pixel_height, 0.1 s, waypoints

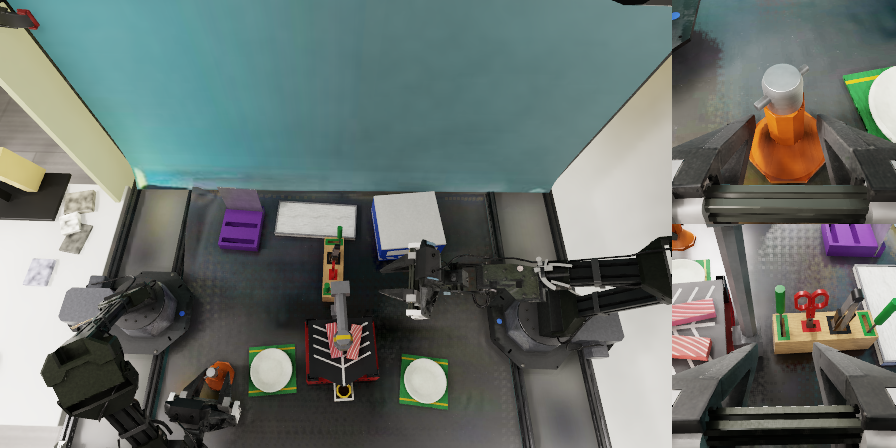R 111 841 277, -85 51 12, 10 -7 99, 39. L -270 997 98, 10 41 90, 99 1 -12, 46. Camera 1034, 1 90 44, 100 -1 0

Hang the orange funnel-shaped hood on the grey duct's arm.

R438282213491506464501 L215376047499499499455
